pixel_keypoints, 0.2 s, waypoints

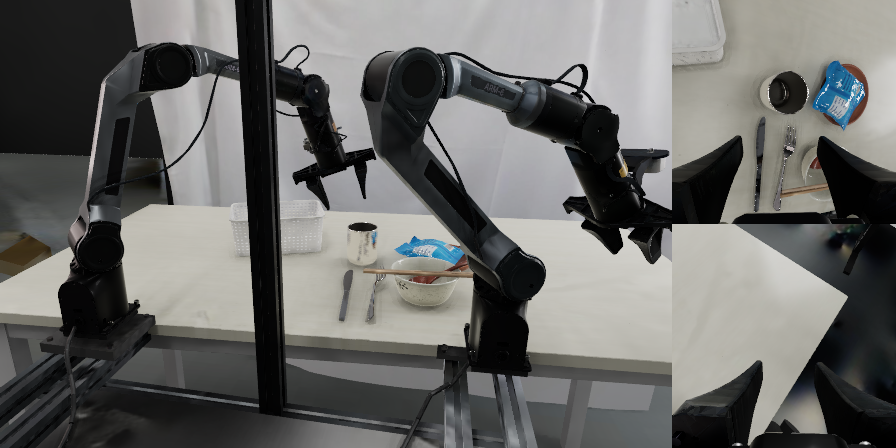R 433 35 698, 55 73 41, 42 19 -89, 48. L 17 -55 966, 31 82 48, 95 -29 -12, 69. Camera 413, 0 -95 -31

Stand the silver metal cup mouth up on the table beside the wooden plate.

done
